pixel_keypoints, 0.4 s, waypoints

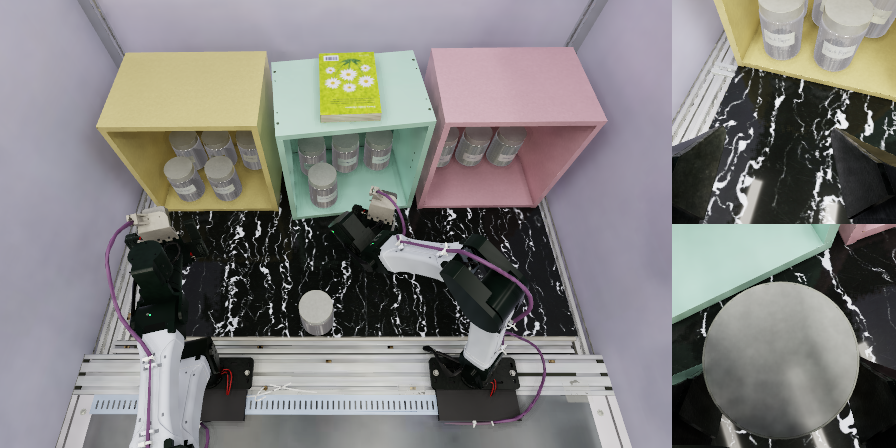R 115 15 1032, 32 -45 84, 94 28 -21, 86. L -364 29 885, -24 -68 69, 97 -22 12, 86. Camera 974, -1 -49 -87

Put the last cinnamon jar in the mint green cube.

R531544506521501507562519507 L339580500366511501315528500
